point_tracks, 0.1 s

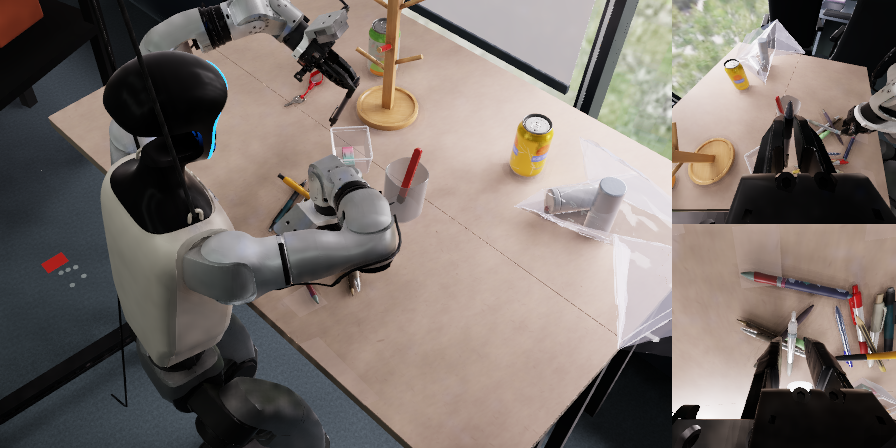R -10 35 1290, 0 64 77, -57 -63 53, 24. L 26 -233 1267, 76 64 14, -46 67 -58, 9. Camera 1069, 0 -64 -77
0: (329.4, 197.3, 1.198)
1: (337.5, 253.6, 1.278)
2: (322.6, 236.5, 1.302)
10: (295.9, 34.1, 1.250)
11: (347.8, 87.8, 1.258)
12: (355.5, 78.0, 1.275)

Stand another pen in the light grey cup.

0: (329.7, 204.8, 1.211)
1: (337.9, 259.9, 1.292)
2: (323.0, 242.3, 1.316)
10: (295.8, 34.2, 1.250)
11: (348.9, 86.5, 1.261)
12: (354.3, 79.5, 1.272)
